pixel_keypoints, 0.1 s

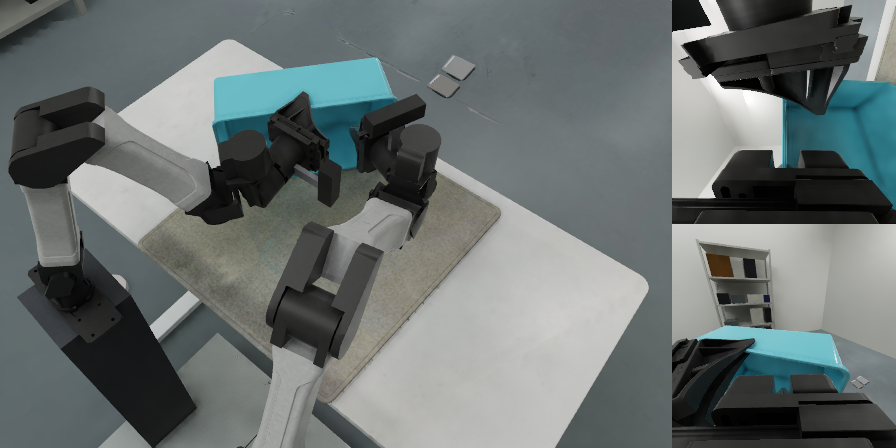R 30 -154 1028, -50 -69 52, 87 -40 30, 0. L -57 -207 999, 56 -73 40, -4 46 89, 5. Camera 932, 0 -57 -82

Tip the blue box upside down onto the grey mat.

R552431499511366501520360501 L423398498467330497467318501
